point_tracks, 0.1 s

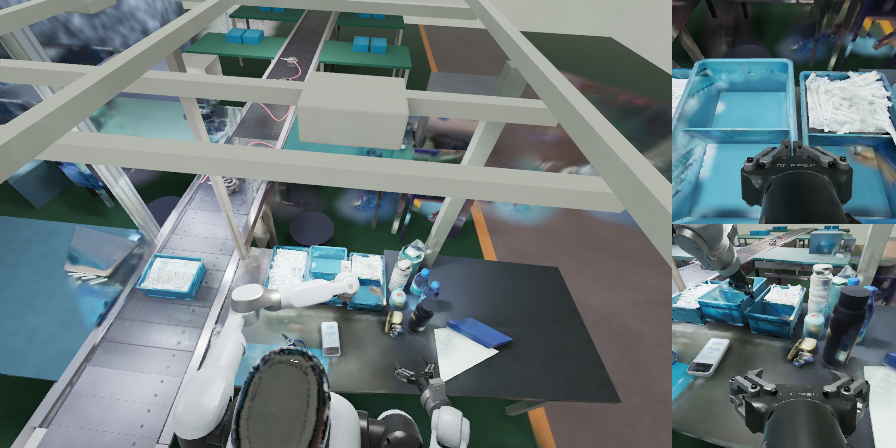R 270 498 1082, -15 -22 96, 99 -10 13, 102. L 38 255 1370, 1 9 100, 100 6 -2, 4. Camera 1298, 3 -65 -76
0: (421.9, 380.7, 0.966)
1: (392.3, 359.5, 1.074)
2: (423.4, 354.2, 1.090)
10: (344.6, 280.4, 1.251)
11: (346.6, 278.0, 1.370)
12: (341.5, 277.6, 1.371)

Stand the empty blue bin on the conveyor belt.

10: (344.6, 280.0, 1.248)
11: (346.2, 277.5, 1.367)
12: (342.0, 277.2, 1.368)
